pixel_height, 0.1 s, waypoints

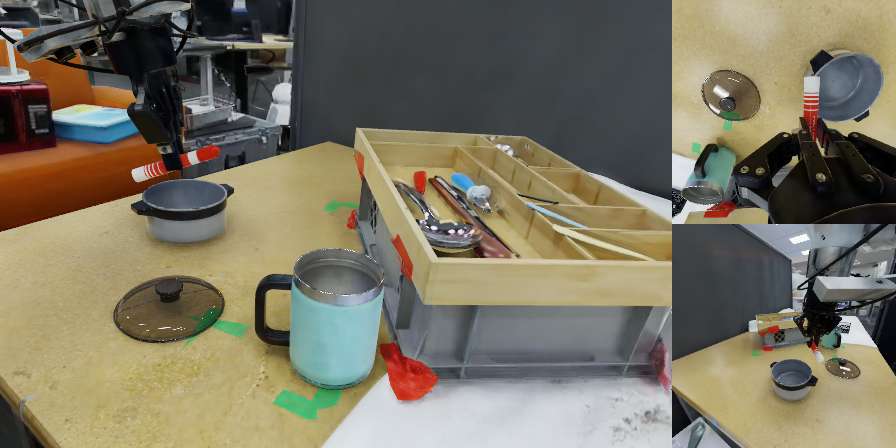R -199 203 592, 21 98 3, -3 -3 100, 16. Camera 344, 3 43 90, 100 -8 0

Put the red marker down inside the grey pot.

R189148136498498490485
